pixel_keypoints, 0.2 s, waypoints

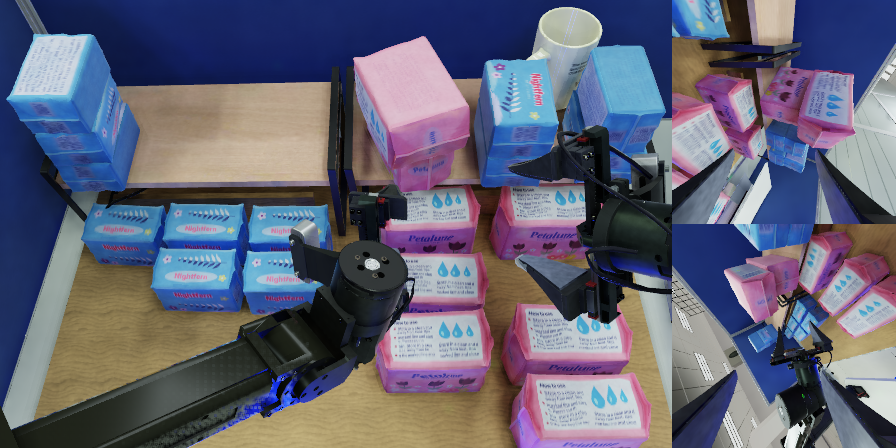R 173 -7 582, -59 -16 79, 19 92 34, 88. L 67 0 732, 29 -58 76, -8 -81 -59, 88. Camera 859, -6 -55 -83

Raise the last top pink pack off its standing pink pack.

R815524500681400499692570501 L533588499546403454549501490
